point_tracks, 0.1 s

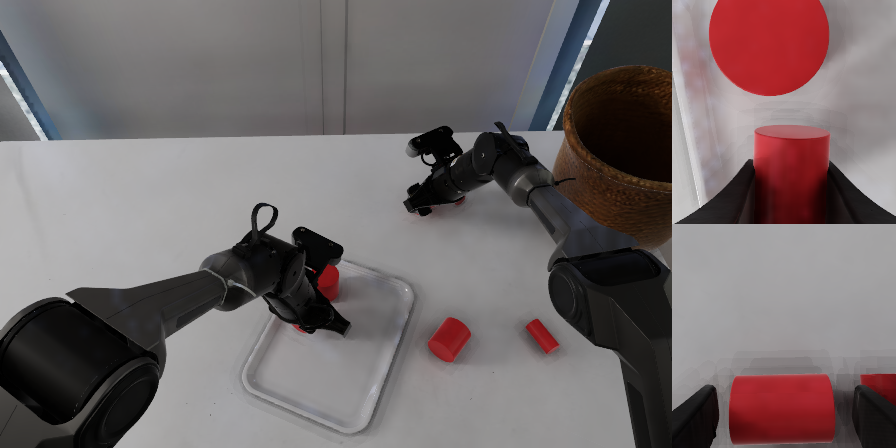R 167 -51 925, -27 22 94, 84 -42 34, 72. L -44 137 774, 13 42 90, 84 43 -33, 34. Camera 730, 0 -62 -79
0: (461.8, 175.6, 0.813)
1: (408.3, 206.3, 0.910)
2: (447.8, 185.7, 0.941)
10: (289.7, 290.4, 0.666)
11: (321.7, 323.5, 0.765)
12: (292.2, 306.2, 0.783)

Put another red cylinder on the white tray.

0: (459.2, 180.2, 0.821)
1: (406.3, 210.1, 0.918)
2: (446.0, 189.2, 0.949)
10: (290.1, 295.4, 0.675)
11: (313.1, 322.8, 0.779)
12: (302.3, 316.4, 0.786)
